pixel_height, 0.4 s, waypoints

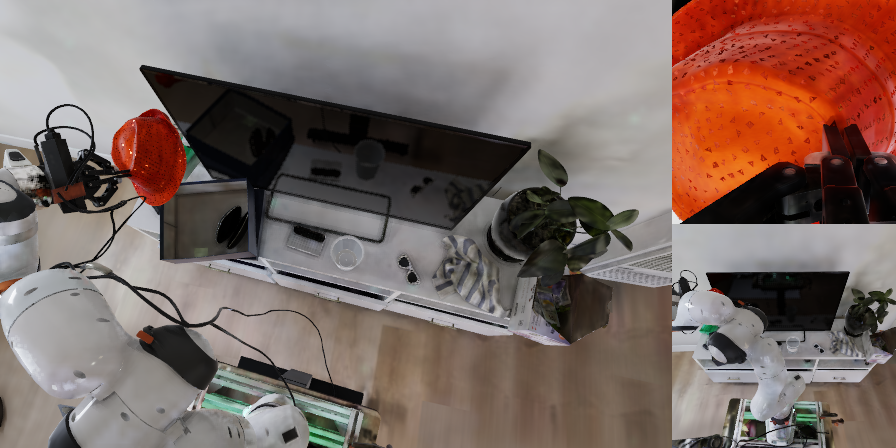R -497 775 373, 48 72 50, 17 48 -86, 4. Camera 1329, 0 95 31, 100 0 0

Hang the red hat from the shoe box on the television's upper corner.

R099137672491463475496
